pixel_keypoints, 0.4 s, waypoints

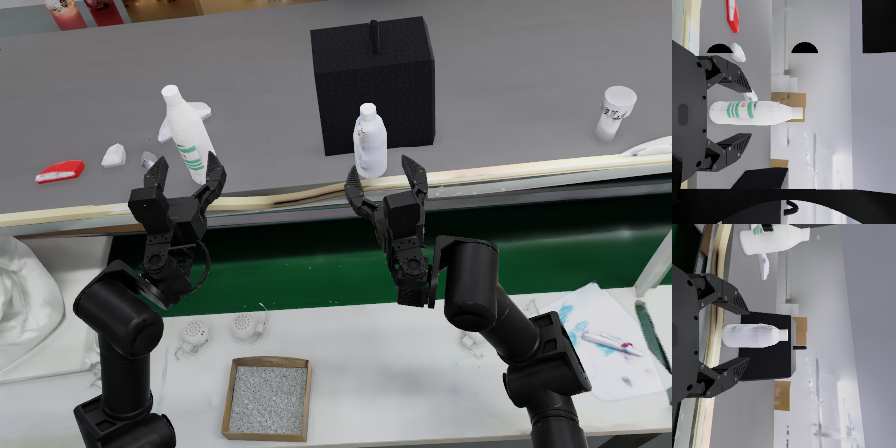R 78 -108 983, -20 -76 62, 98 -21 5, 85. L -271 -120 991, -6 -78 62, 99 -11 -4, 82. Camera 1335, -9 -56 -83

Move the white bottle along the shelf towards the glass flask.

R550446541506388538562370538 L346477500382398500325407500
